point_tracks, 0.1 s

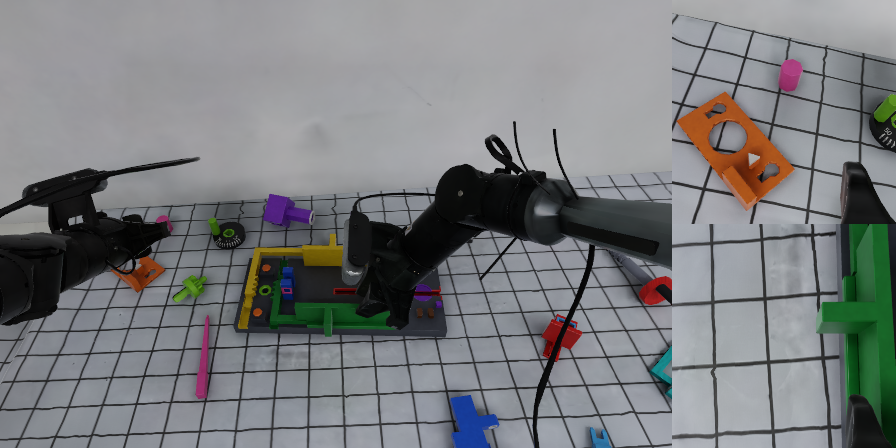R 41 105 576, -46 60 65, 5 -72 69, 24. L -280 15 580, -3 -13 99, 97 -26 0, 29. Camera 577, -4 -69 -72
0: (416.1, 251.6, 0.498)
1: (365.5, 313.7, 0.561)
2: (365.4, 286.8, 0.591)
10: (86.7, 251.0, 0.461)
11: (152.0, 230.0, 0.580)
12: (118.3, 238.9, 0.580)

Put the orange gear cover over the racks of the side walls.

0: (448.2, 232.3, 0.476)
1: (386.8, 301.1, 0.535)
2: (388.4, 260.2, 0.580)
10: (104.8, 253.1, 0.486)
11: (152.5, 233.0, 0.606)
12: (120.4, 245.8, 0.601)
